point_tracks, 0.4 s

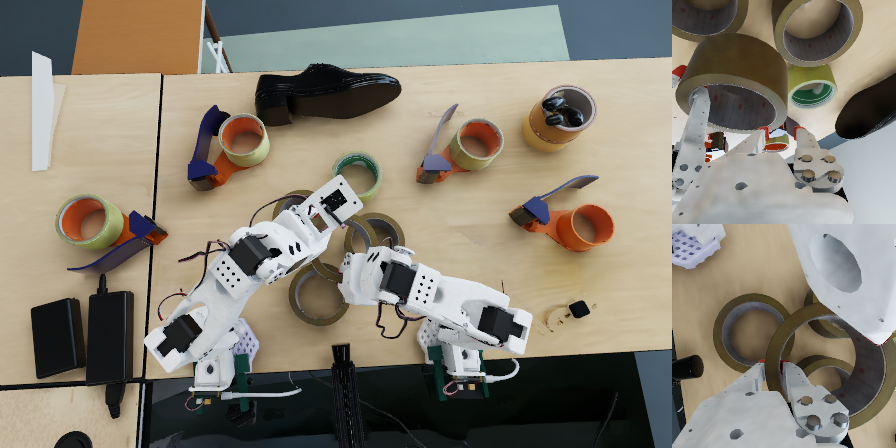R 10 72 577, -36 10 93, 10 -98 15, 9. L -23 -4 546, 44 -20 88, -58 -81 11, 21. Camera 696, 2 -26 -96
0: (380.8, 273.3, 0.466)
1: (341.8, 282.2, 0.575)
2: (343.8, 262.6, 0.579)
10: (269.6, 241.1, 0.440)
11: (311.3, 209.1, 0.548)
12: (328.2, 232.9, 0.543)

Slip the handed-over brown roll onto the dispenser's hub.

0: (379.8, 274.8, 0.467)
1: (341.4, 280.3, 0.577)
2: (342.8, 266.8, 0.580)
10: (274.1, 241.3, 0.466)
11: (313.3, 210.2, 0.573)
12: (329.6, 233.7, 0.569)
